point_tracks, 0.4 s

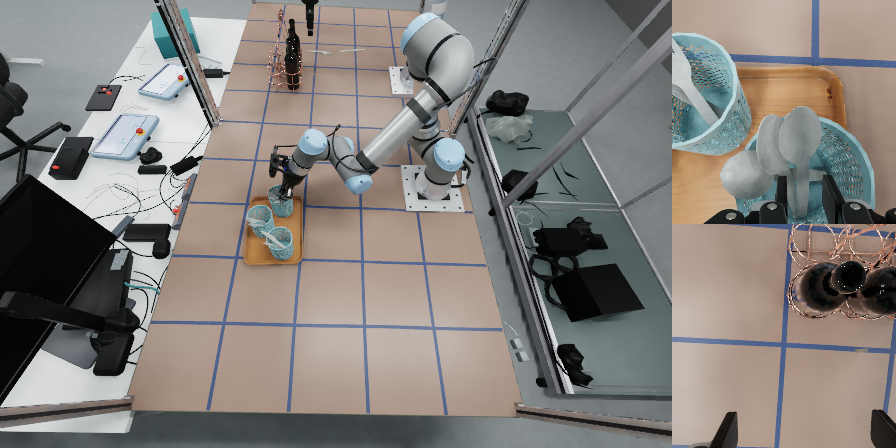R -116 -869 1282, -7 45 89, -5 -89 45, 88. L -206 -115 1098, -45 44 77, -3 -87 48, 27. Camera 1026, 4 -49 -87
0: (309.7, -0.8, 1.175)
1: (310.2, 37.2, 1.258)
2: (309.9, 23.0, 1.306)
10: (292.8, 176.0, 1.005)
11: (282.6, 188.9, 1.109)
12: (281.9, 199.1, 1.087)

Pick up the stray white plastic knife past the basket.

10: (301.7, 155.6, 0.959)
11: (291.6, 167.5, 1.069)
12: (293.5, 178.7, 1.056)
